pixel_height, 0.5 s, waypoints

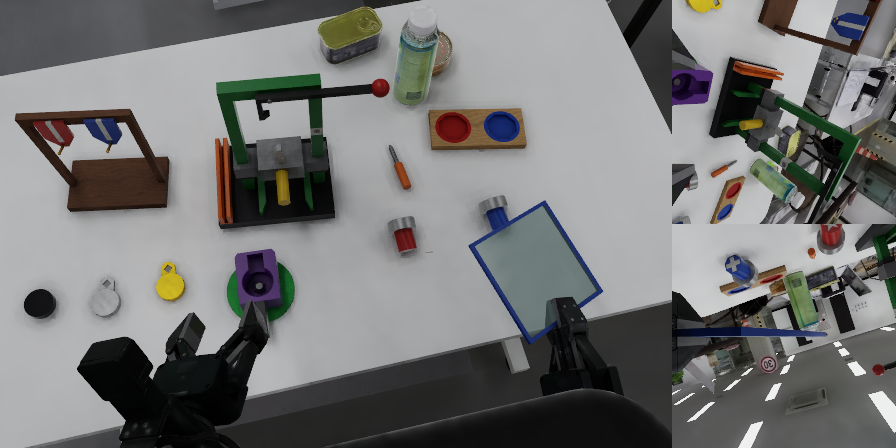R 284 804 227, -13 -11 99, 32 -95 -6, 5. L -124 714 192, 15 42 89, 90 -43 6, 70. Camera 900, 0 92 39, 100 0 0

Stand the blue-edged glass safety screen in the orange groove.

R524302111506487512495 L249311205490508490492
